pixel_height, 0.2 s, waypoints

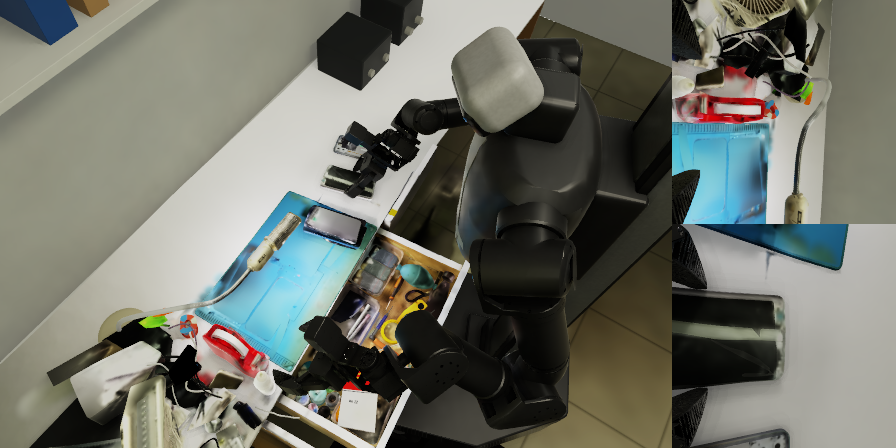R 39 1259 912, -50 85 17, 31 0 95, 84. L -101 1021 333, -71 59 38, 48 2 88, 92. Camera 1261, 0 85 52, 100 0 0

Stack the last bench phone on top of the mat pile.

R349177028501501500485
